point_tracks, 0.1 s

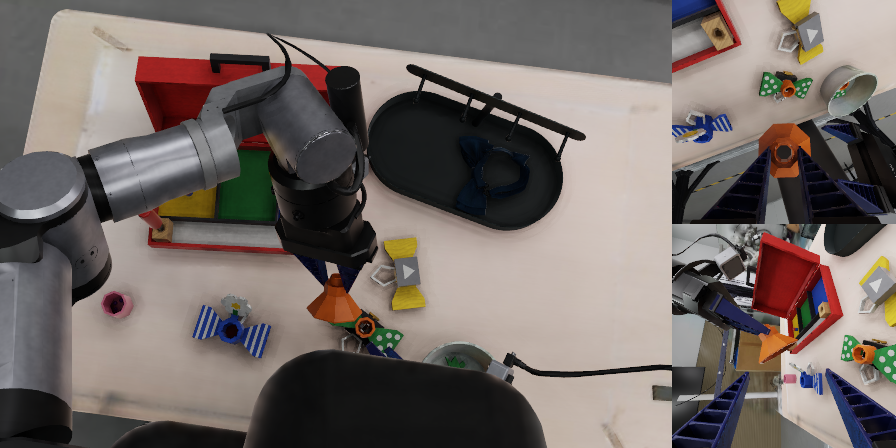R 60 159 1050, -56 -74 36, 32 21 92, 81. L 1 73 1055, 15 60 79, 92 21 -34, 29. Camera 1222, 0 -18 -98
0: (441.9, 430.8, 1.007)
1: (372.3, 348.3, 1.003)
2: (393.9, 353.7, 1.097)
10: (320.7, 225.5, 0.961)
11: (354.5, 286.8, 1.047)
12: (319.1, 277.6, 1.064)

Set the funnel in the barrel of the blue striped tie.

0: (441.1, 436.0, 1.010)
1: (370.2, 357.4, 0.996)
2: (393.8, 352.8, 1.092)
10: (333.1, 226.8, 0.957)
11: (354.6, 292.4, 1.041)
12: (339.7, 289.1, 1.048)
